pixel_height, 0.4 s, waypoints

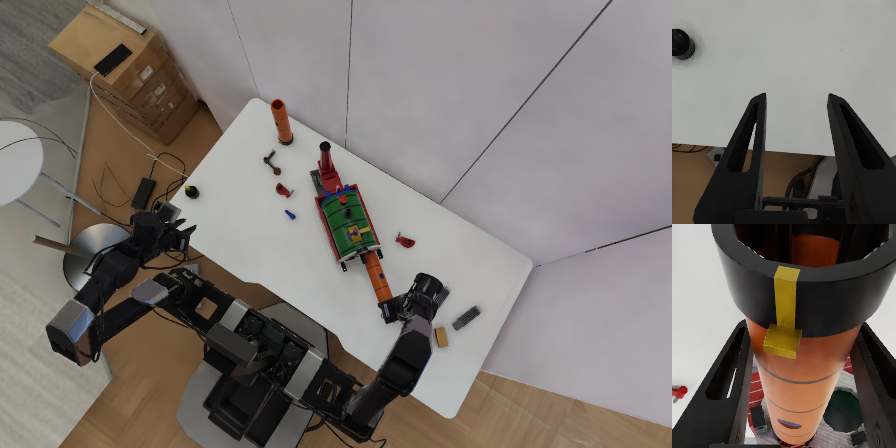R 159 1238 81, -33 93 16, -91 -27 -32, 48. L -415 1053 282, 31 74 60, 88 1 -47, 34. Camera 1323, 0 97 26, 100 0 0

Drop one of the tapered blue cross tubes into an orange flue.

R386299085500500500455 L187225270500500500501
